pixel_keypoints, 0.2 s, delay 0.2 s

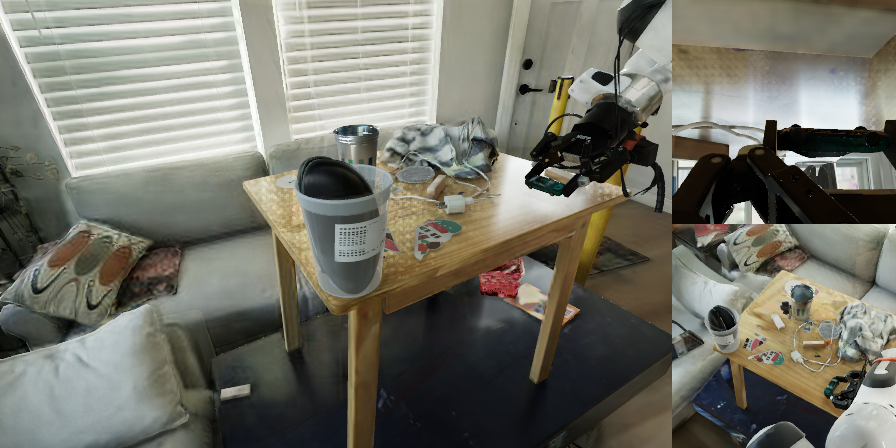R 374 -70 612, -68 73 3, 40 41 -82, 69. Camera 284, -7 -88 -48

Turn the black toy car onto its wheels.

R754378512682438523736468500
